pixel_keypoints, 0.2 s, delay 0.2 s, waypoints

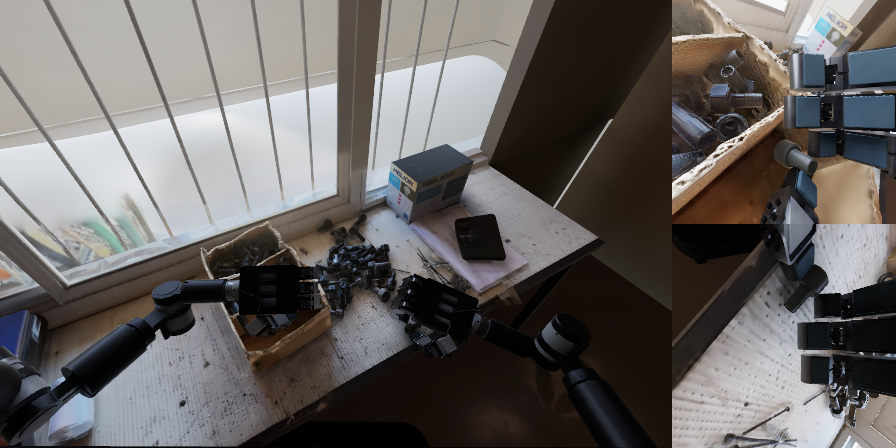R 187 265 823, -5 51 86, 44 78 -44, 12, tips -113 -70 127, -102 -102 124, -64 -101 117, -43 -121 112. L -87 202 786, 9 28 96, 77 -63 12, 0, tips -116 73 123, -96 95 116, -54 88 105, -34 107 96. Base. Camera 779, 0 -71 -71

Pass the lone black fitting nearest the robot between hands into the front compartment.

R585630494569644493575657497 L455627519t500500500i500500502m500500500r500500500
